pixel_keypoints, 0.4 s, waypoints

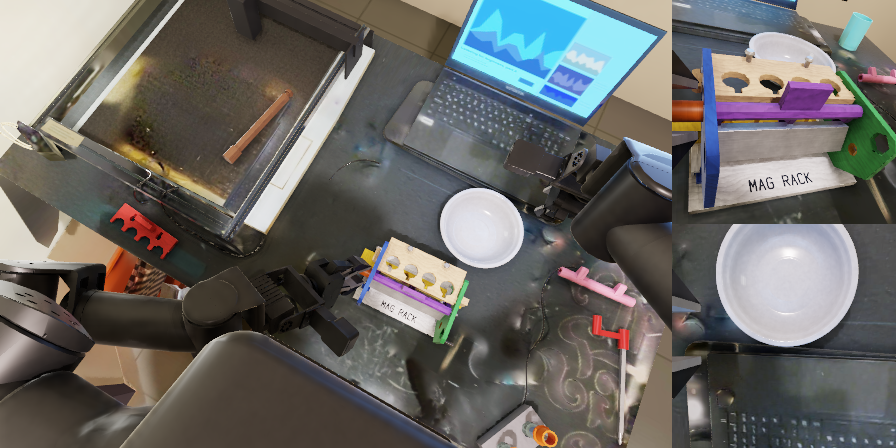R 395 -41 770, 9 12 99, 43 -90 7, 35. L 43 94 799, 71 -15 69, -31 81 50, 33. Camera 899, 0 -28 -96

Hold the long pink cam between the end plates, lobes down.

R750535638728582599736542612 L476597500516590502527555498
